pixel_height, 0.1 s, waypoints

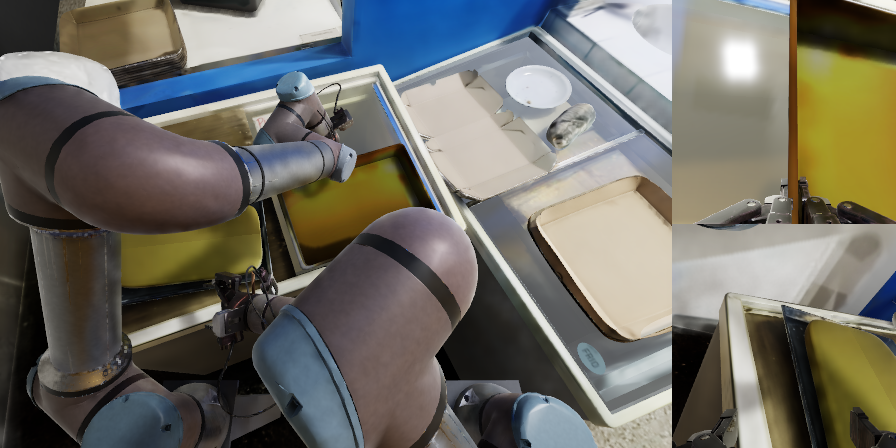R -297 706 171, -84 49 22, -4 -47 88, 88. L 13 726 584, 34 94 3, 34 -9 -94, 8. Camera 753, 0 88 48, 100 0 0

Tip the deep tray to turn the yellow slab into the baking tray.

R208304047500500498500 L341169022500500500493
